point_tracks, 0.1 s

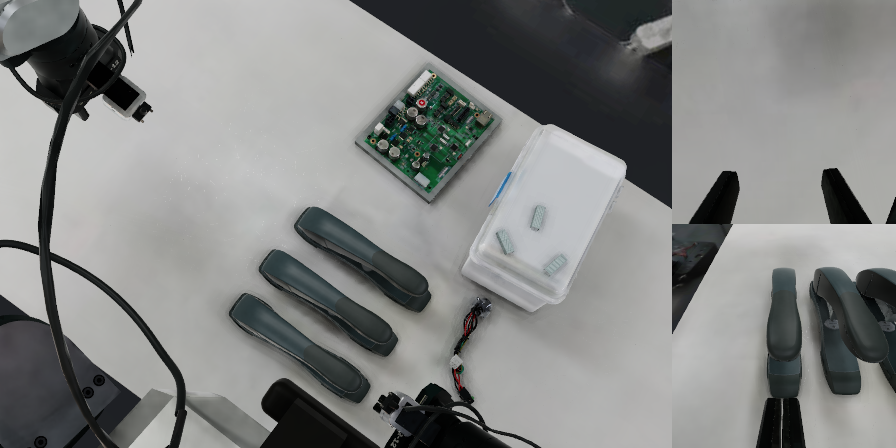R 72 258 969, -67 -30 68, 58 -79 22, 0. L -334 -185 963, 0 27 96, -58 79 -22, 59. Camera 1090, 0 -27 -96
0: (454.9, 453.8, 0.887)
1: (383.3, 414.7, 0.967)
2: (391.4, 402.6, 0.971)
10: (61.7, 46.1, 0.847)
11: (76.1, 112.1, 0.954)
12: (113.2, 69.4, 0.971)

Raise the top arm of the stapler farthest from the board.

0: (451.0, 449.7, 0.898)
1: (380.4, 411.9, 0.978)
2: (388.3, 399.9, 0.982)
10: (61.3, 47.1, 0.848)
11: (75.1, 113.5, 0.954)
12: (112.8, 70.5, 0.972)
